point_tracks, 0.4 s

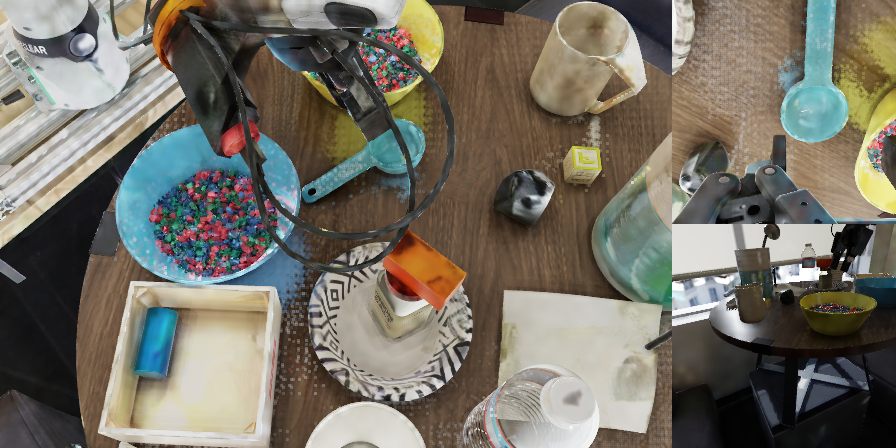R 22 -110 550, 30 31 90, -45 -79 42, 60. Camera 567, 0 -45 -89
0: (316.8, 26.1, 0.441)
1: (380.5, 136.4, 0.533)
2: (340.0, 75.2, 0.566)

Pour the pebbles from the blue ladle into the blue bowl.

0: (316.1, 30.3, 0.442)
1: (375.6, 141.0, 0.535)
2: (336.8, 78.5, 0.567)
